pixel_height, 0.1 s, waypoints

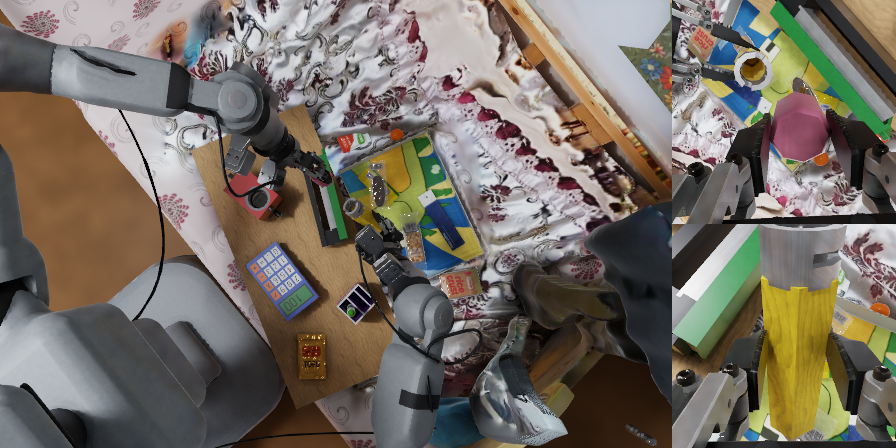R 52 1197 68, -26 77 59, 71 -26 65, 37. L -45 1099 148, 45 86 -25, -76 51 40, 36. Camera 1390, -1 100 5, 100 1 0

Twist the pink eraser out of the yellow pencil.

R367219193500500501463 L309157271504489519464
